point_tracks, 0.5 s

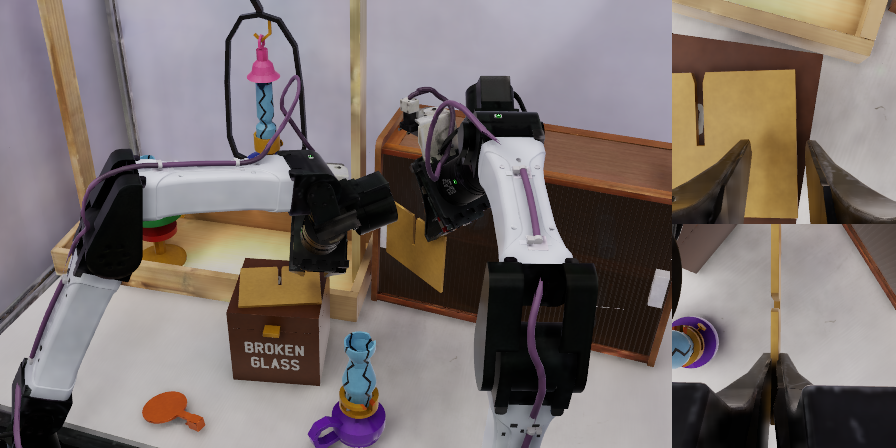R 130 6 1054, -40 27 88, 82 -32 47, 4. L -33 64 1180, -10 15 98, 99 5 9, 30. Camera 884, 0 -83 -55
0: (481.0, 202.8, 0.949)
1: (424.8, 231.4, 1.049)
2: (438.2, 225.8, 1.060)
10: (320.9, 257.6, 1.062)
11: (330.8, 267.2, 1.182)
12: (297.9, 265.6, 1.178)

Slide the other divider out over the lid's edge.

0: (481.1, 202.9, 0.949)
1: (425.9, 230.9, 1.049)
2: (437.2, 226.2, 1.059)
10: (322.3, 267.7, 1.071)
11: (331.5, 275.1, 1.192)
12: (298.7, 273.7, 1.187)
